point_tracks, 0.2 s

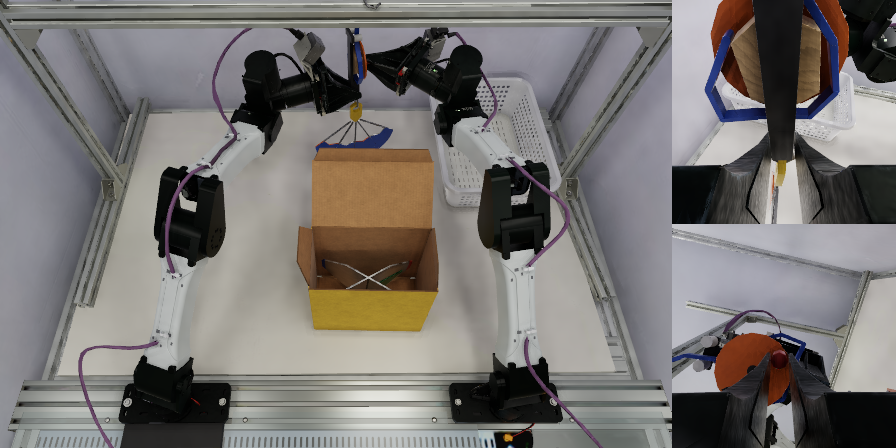R 68 -327 943, -82 -55 16, -3 33 94, 14. L 37 -275 962, 95 -29 8, 28 75 -59, 18. Camera 954, -1 -51 -86
0: (421.1, 90.6, 0.924)
1: (371.0, 54.7, 0.927)
2: (369.2, 66.0, 0.960)
10: (297.7, 105.4, 0.953)
11: (357.1, 94.8, 0.951)
12: (351.4, 83.9, 0.973)

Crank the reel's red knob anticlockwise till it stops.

0: (428.4, 80.5, 0.912)
1: (378.7, 43.9, 0.919)
2: (377.4, 50.3, 0.938)
10: (304.1, 109.5, 0.940)
11: (363.9, 100.5, 0.940)
12: (361.6, 94.5, 0.952)
